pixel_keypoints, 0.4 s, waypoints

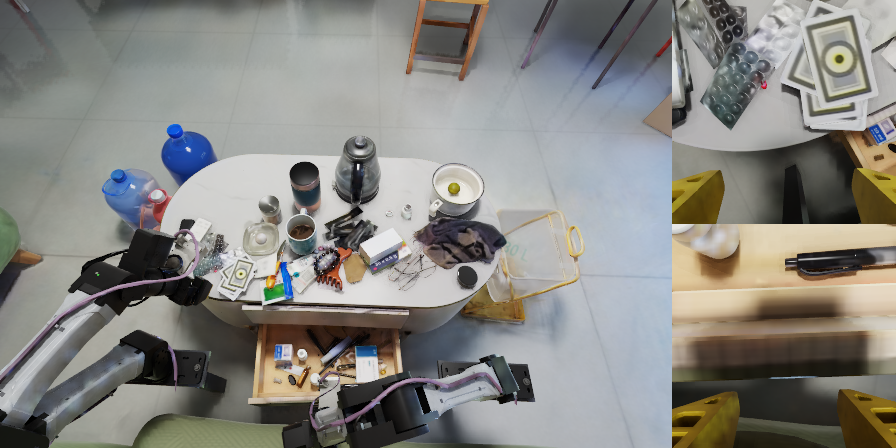R -16 518 967, 2 31 95, 100 -3 -1, 50. L -336 132 833, 20 13 97, 89 40 -23, 66. Camera 901, -1 -50 -87

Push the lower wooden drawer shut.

R492798502480782502509782502 L323586500372595501345573499
